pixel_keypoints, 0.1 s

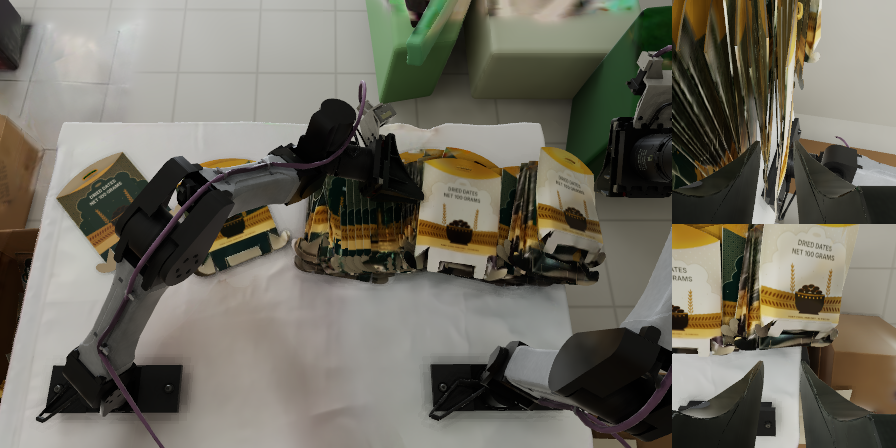R 388 -59 722, -2 -14 99, 100 0 3, 27. L 134 -52 880, 95 15 26, 28 -20 -94, 24. Camera 898, 2 -34 -94

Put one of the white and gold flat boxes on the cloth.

R828447500758438500787438500 L520433495591444497581453492
